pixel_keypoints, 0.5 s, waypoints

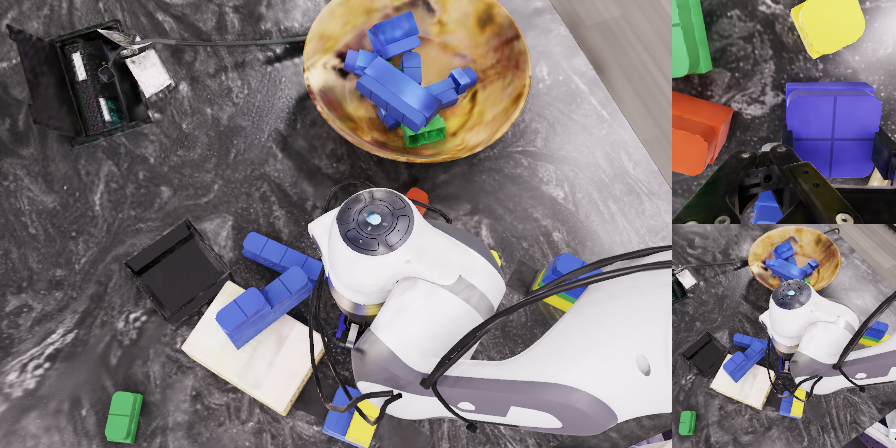R 34 127 919, 0 38 93, -29 89 -36, 56. Camera 930, 0 -38 -92

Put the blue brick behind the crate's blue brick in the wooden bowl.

R542551425540577427533617442
